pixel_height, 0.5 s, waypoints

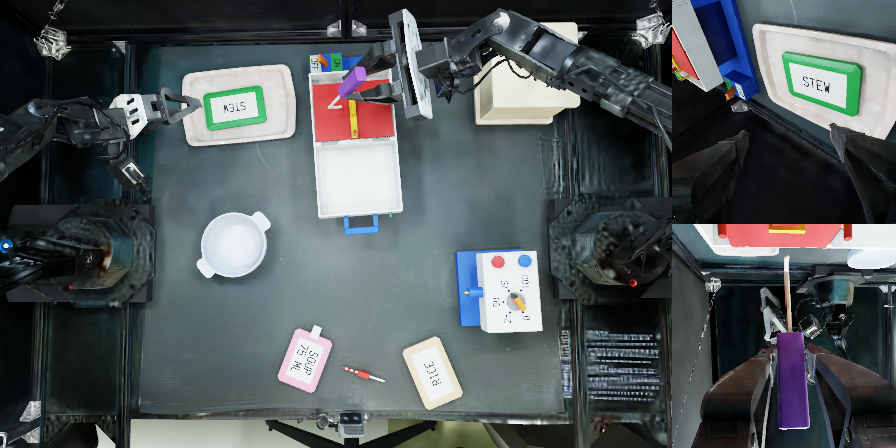R 9 658 254, -85 51 -13, 15 1 -99, 20. L -277 742 252, 68 68 27, -72 70 4, 62. Camera 871, -2 100 7, 100 2 0

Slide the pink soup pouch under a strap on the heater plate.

R353088213500500500480 L233194169531525497472
